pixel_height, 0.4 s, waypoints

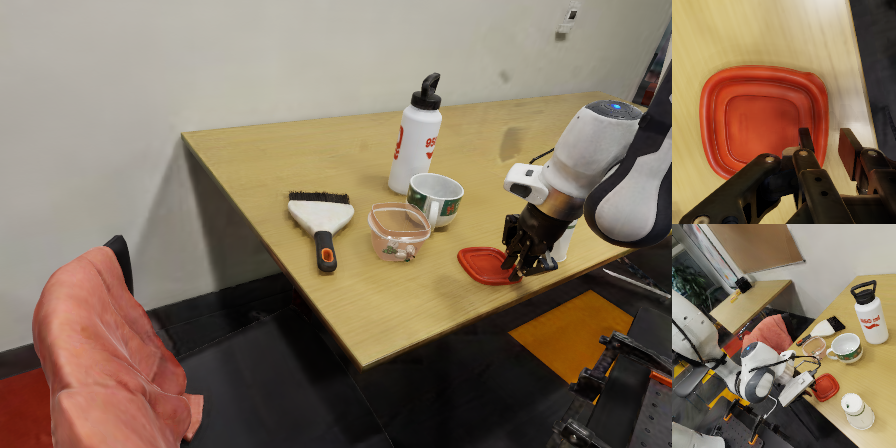R 398 497 676, -3 98 18, 25 19 -95, 25. Camera 534, 7 54 84, 99 -12 0

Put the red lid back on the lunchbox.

R503280010502501503499
